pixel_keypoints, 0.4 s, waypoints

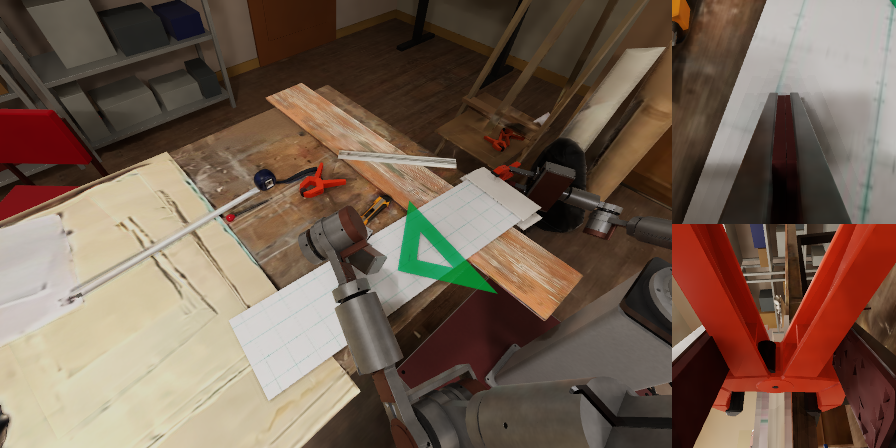R 567 -158 1036, -90 -37 24, -5 64 77, 44. L 82 62 830, 41 7 91, 77 51 -39, 0. Camera 725, 0 -61 -79

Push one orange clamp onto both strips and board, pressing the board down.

R710446497677414493666440502 L514535500
